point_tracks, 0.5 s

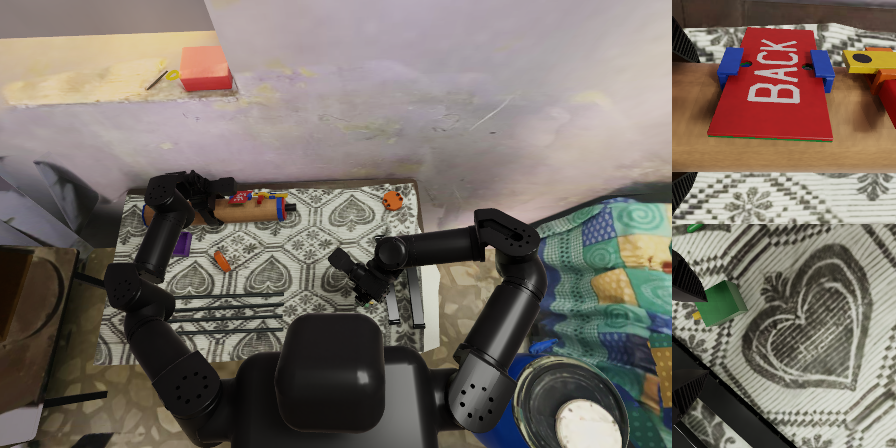R 104 201 1078, 11 30 95, 66 -74 16, 56. L -385 -39 1213, 16 34 93, 6 93 -35, 79. Camera 1153, -1 -35 -94
0: (370.0, 285.8, 0.964)
1: (362.5, 300.9, 1.072)
2: (378.7, 281.4, 1.084)
10: (203.8, 198.0, 1.102)
11: (220.9, 226.2, 1.196)
12: (222.4, 199.1, 1.231)

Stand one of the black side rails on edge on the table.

0: (385.8, 290.9, 0.960)
1: (369.3, 295.8, 1.076)
2: (391.1, 282.8, 1.082)
10: (203.9, 198.0, 1.102)
11: (221.1, 223.8, 1.199)
12: (222.4, 201.4, 1.228)
